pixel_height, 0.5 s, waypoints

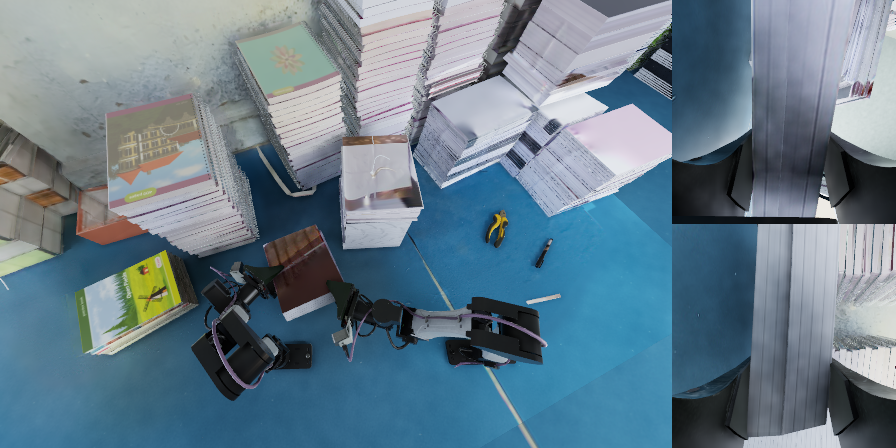R -30 794 183, -93 18 31, -13 -98 17, 58. L -192 819 242, 60 16 78, -10 -96 26, 56. Camera 921, -2 89 45, 100 2 0

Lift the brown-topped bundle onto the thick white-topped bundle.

R331291126498499501461 L282273104506502505466
